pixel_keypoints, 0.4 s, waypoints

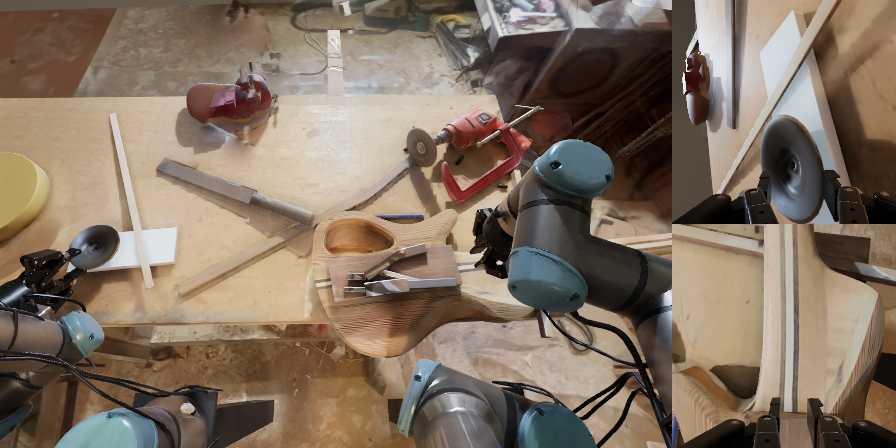R 286 66 669, 2 43 90, 13 89 -43, 25. L -562 82 726, 16 -46 88, -14 87 48, 46. Camera 757, 1 -45 -90

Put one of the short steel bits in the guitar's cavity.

R668513500640536498646563502 L135600324203556349196523354
